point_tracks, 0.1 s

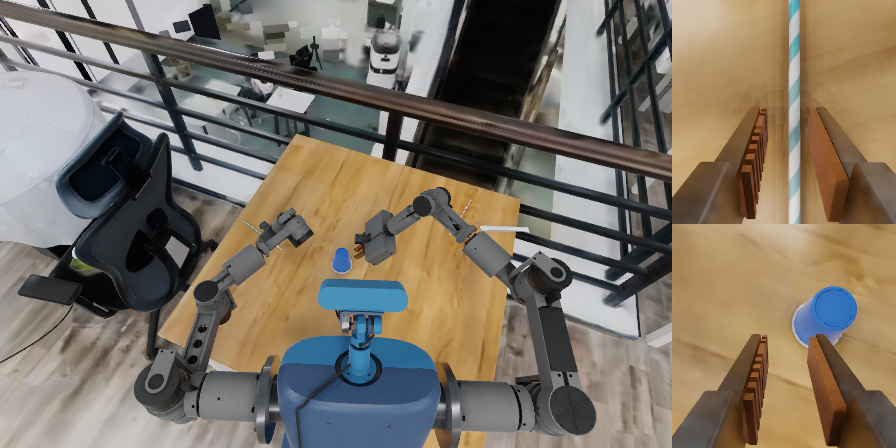R 69 89 1114, -53 47 71, 3 -82 57, 18. L -244 55 1314, -35 27 90, 63 -64 44, 18. Camera 1138, 0 -57 -82
0: (382.2, 235.5, 1.029)
1: (358.3, 258.1, 1.103)
2: (358.3, 247.5, 1.125)
10: (275.8, 230.7, 1.206)
11: (273.0, 235.7, 1.322)
12: (265.7, 242.5, 1.306)

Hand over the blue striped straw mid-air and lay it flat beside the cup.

0: (382.2, 235.5, 1.029)
1: (358.3, 258.0, 1.103)
2: (358.3, 247.5, 1.125)
10: (276.4, 231.9, 1.213)
11: (273.6, 236.6, 1.329)
12: (266.4, 243.4, 1.313)
